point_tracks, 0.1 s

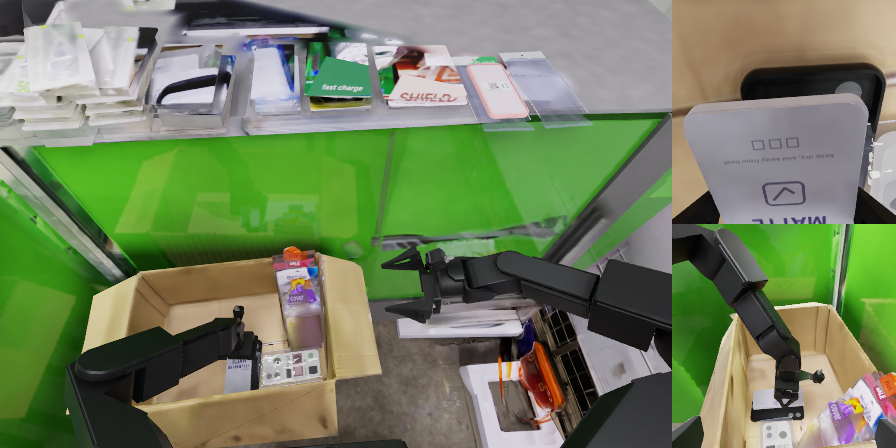R 104 122 722, -98 11 14, -1 -80 60, 89. L -274 373 1048, -2 65 76, 100 1 2, 69. Camera 1140, 3 -56 -83
0: (452.5, 281.0, 0.705)
1: (391.9, 313.0, 0.690)
2: (386.8, 262.3, 0.755)
10: (230.7, 337.9, 0.957)
11: (254.7, 355.8, 1.048)
12: (223.3, 355.7, 1.047)

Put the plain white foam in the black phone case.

0: (451.7, 277.1, 0.698)
1: (390.5, 310.1, 0.683)
2: (385.2, 257.7, 0.746)
10: (233.4, 336.9, 0.959)
11: (256.0, 354.9, 1.051)
12: (226.4, 354.3, 1.050)
